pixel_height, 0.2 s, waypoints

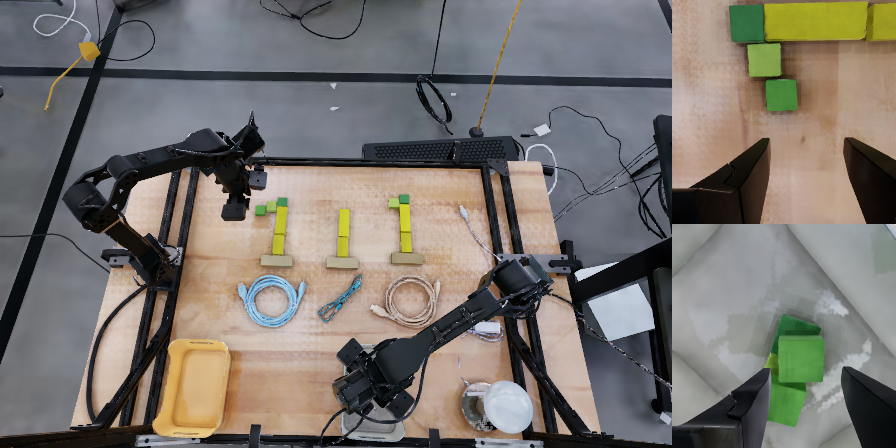R 82 987 50, -11 99 -9, -73 -2 69, 37. L -226 945 492, 14 99 -2, -1 -1 -100, 37. Camera 1043, 1 91 41, 100 -1 0

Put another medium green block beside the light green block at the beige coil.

R368383042500500500499 L247201098500500500499
